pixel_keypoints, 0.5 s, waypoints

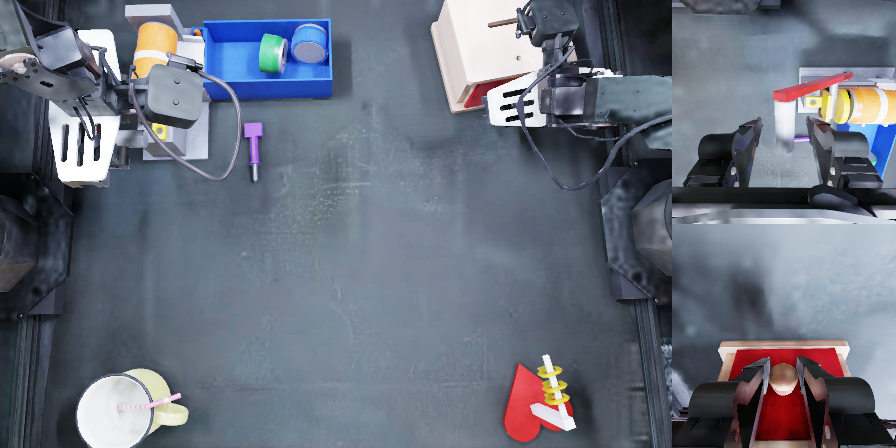R 250 -174 735, -8 -24 97, -98 18 -4, 22. L -242 -95 592, 0 18 98, -3 -98 18, 45. Camera 744, 0 -18 -98

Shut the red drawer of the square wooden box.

R716310501682308501668312502 L237310500290332501288420500
